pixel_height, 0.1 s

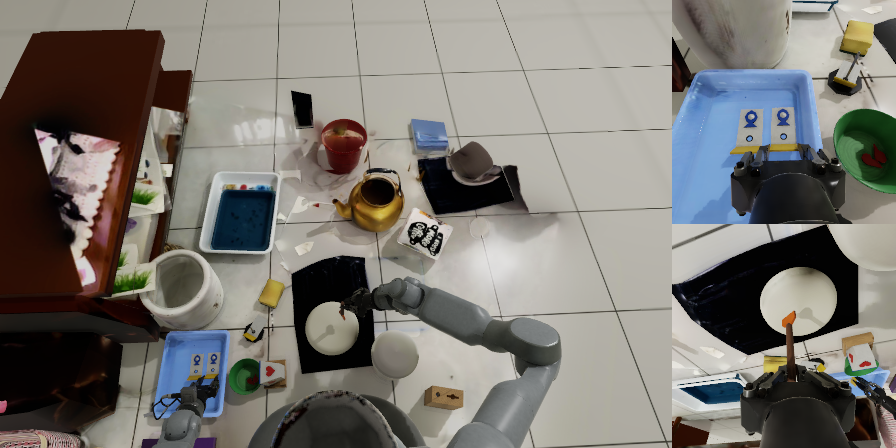R 20 1332 419, -62 77 14, -23 -1 -97, 12. L -442 1514 218, -4 81 58, 100 1 6, 43. Camera 1542, 0 88 48, 100 0 0

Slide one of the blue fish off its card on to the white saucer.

R342305210500500500488 L209377052499501499489
